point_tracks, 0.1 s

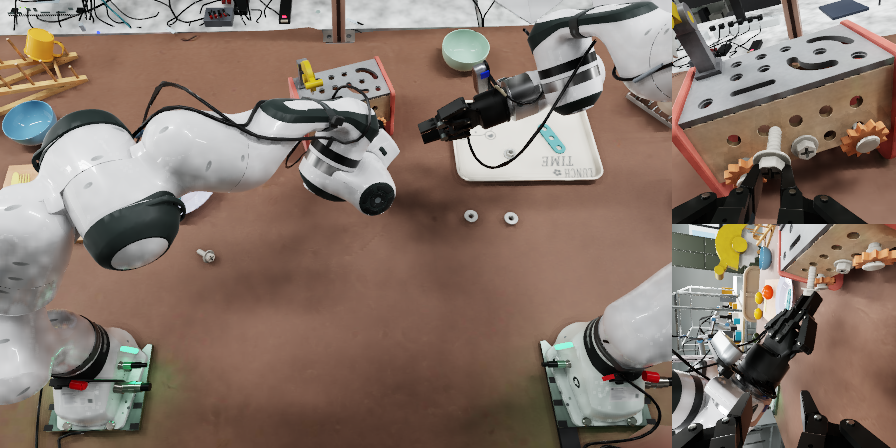R 194 -198 1008, -92 31 23, 32 28 91, 45. L 17 -212 1136, -16 -48 86, 98 3 20, 19. Camera 1049, -2 -44 -90
0: (480.5, 112.4, 0.981)
1: (423.4, 125.8, 0.979)
2: (427.7, 139.4, 1.038)
10: (352.0, 154.6, 1.033)
11: (350.6, 137.7, 1.140)
12: (334.9, 136.6, 1.132)

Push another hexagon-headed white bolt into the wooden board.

0: (480.6, 112.5, 0.981)
1: (423.4, 125.8, 0.979)
2: (427.7, 139.4, 1.038)
10: (349.6, 153.3, 1.036)
11: (345.7, 136.1, 1.142)
12: (337.7, 136.1, 1.139)
